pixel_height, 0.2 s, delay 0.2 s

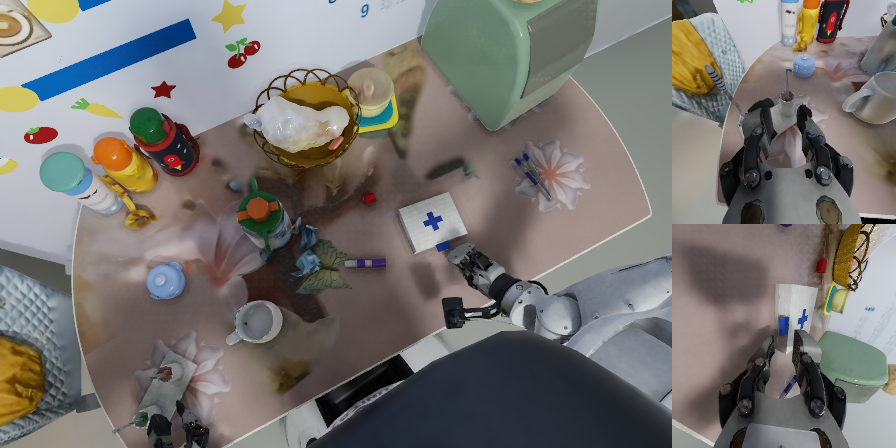R 258 860 156, -52 59 61, -27 -80 54, 25. L -306 811 -145, -51 21 83, 85 2 52, 30. Camera 914, 0 97 26, 100 0 0

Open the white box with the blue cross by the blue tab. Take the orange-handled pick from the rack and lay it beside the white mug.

R456257050511501499499 L169404104501495499501
